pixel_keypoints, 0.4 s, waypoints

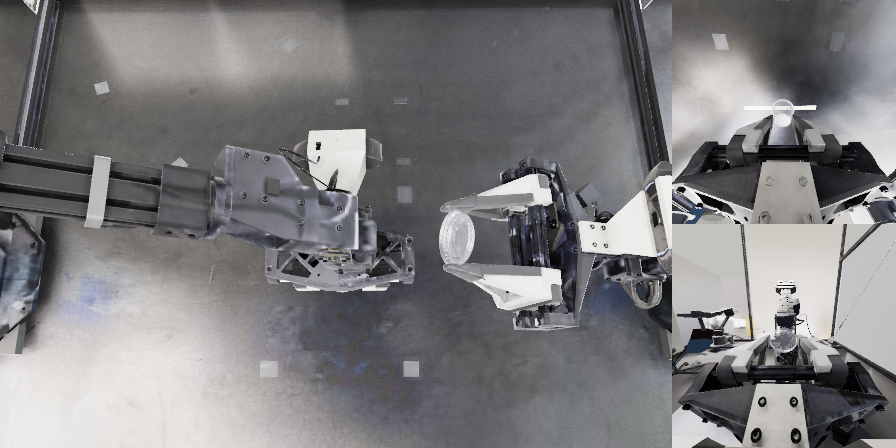R 104 11 483, -95 -9 -31, 0 -96 28, 47. L 7 58 660, 4 28 96, 100 0 -4, 32. Camera 691, -1 -28 -96

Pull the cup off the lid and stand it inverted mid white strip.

R733535500622568503618473497 L505544506523578506488578504
